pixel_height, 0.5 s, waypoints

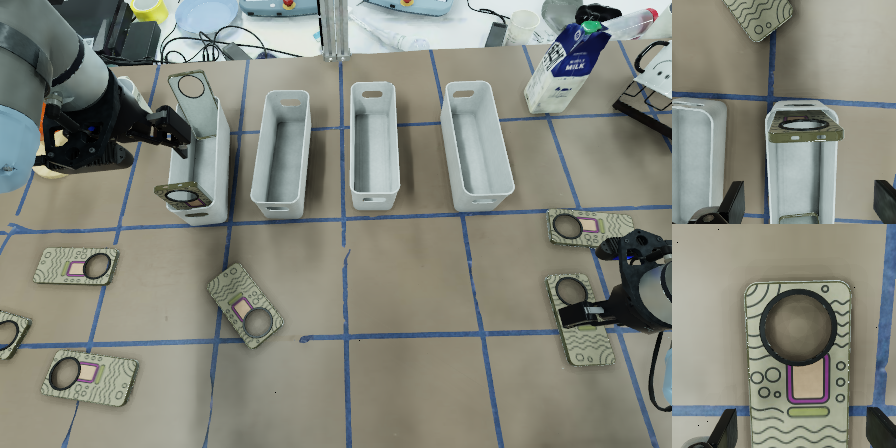R 402 657 108, 0 100 0, 100 0 3, 87. L -302 459 332, -1 99 14, -100 0 -9, 88. Camera 693, -4 91 42, 100 5 0

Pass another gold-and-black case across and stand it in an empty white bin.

R581324007500499500461 L175159245512527489500
